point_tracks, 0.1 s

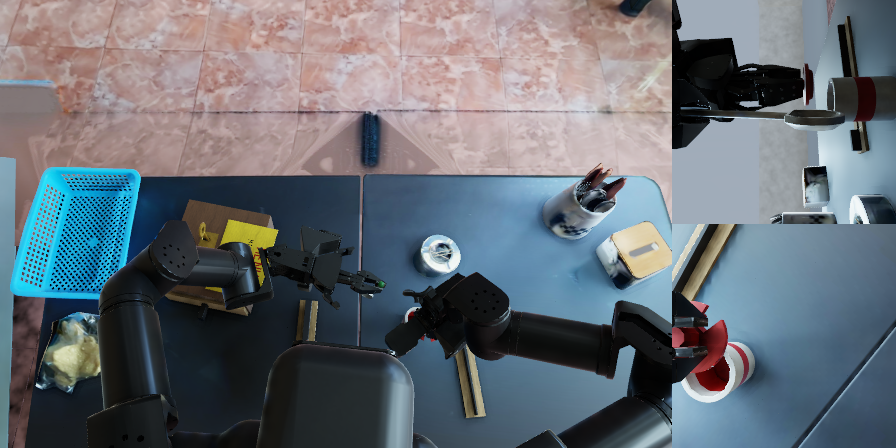R 203 227 1143, -2 41 91, -60 -73 32, 14. L 87 130 1092, 97 26 -1, 25 -91 34, 5. Camera 1257, 1 -40 -92
0: (439.5, 313.6, 1.033)
1: (433.7, 333.7, 1.137)
2: (423.6, 321.5, 1.148)
10: (322.4, 271.3, 1.093)
11: (379.0, 280.7, 1.096)
12: (376.4, 291.9, 1.087)

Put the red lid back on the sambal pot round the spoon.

0: (450.8, 325.9, 1.021)
1: (442.2, 342.3, 1.127)
2: (435.3, 335.5, 1.133)
10: (332.8, 276.2, 1.089)
11: (389.4, 286.6, 1.091)
12: (387.3, 295.7, 1.084)
